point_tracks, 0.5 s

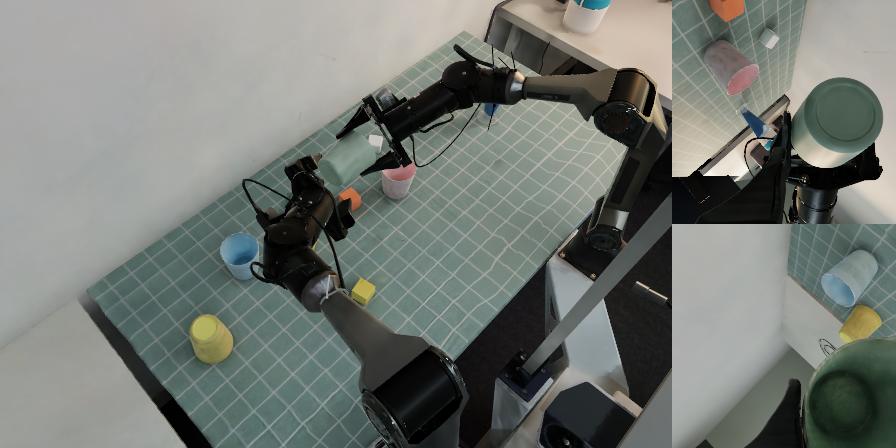R 34 -130 960, -84 52 17, 55 77 33, 73. L -13 -70 881, 25 -51 82, -54 -78 -32, 85. Camera 985, 0 -54 -84
0: (412.1, 115.6, 0.940)
1: (341.1, 131.1, 0.945)
2: (368.5, 173.1, 0.975)
10: (306.9, 218.2, 0.783)
11: (310.7, 155.7, 0.864)
12: (345.0, 206.9, 0.898)

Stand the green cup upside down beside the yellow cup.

0: (412.1, 115.6, 0.940)
1: (342.1, 132.6, 0.946)
2: (367.6, 171.6, 0.974)
10: (314.1, 203.2, 0.833)
11: (319.9, 143.8, 0.911)
12: (352.1, 193.1, 0.946)
